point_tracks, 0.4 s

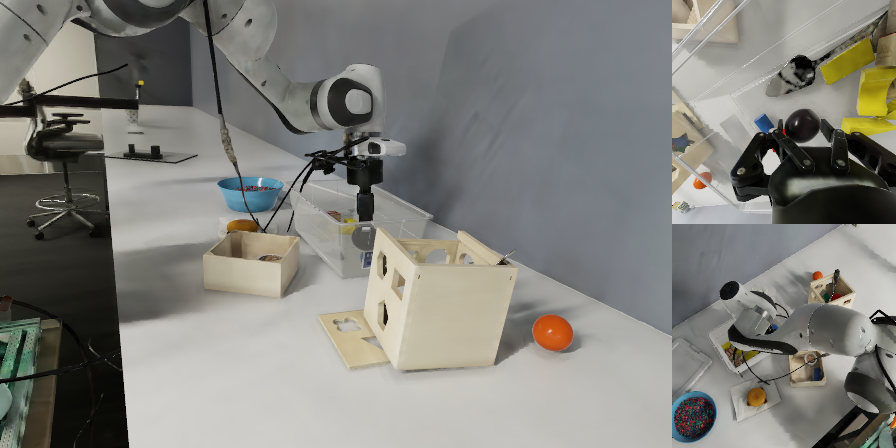R 64 30 969, 3 99 14, 6 -14 99, 68. Camera 356, 5 -95 -31
0: (364.9, 181.3, 0.952)
1: (366.3, 242.2, 0.925)
2: (366.0, 234.9, 1.012)

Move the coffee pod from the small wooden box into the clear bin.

0: (359.6, 142.9, 0.930)
1: (360.0, 204.3, 0.903)
2: (361.6, 200.1, 0.990)
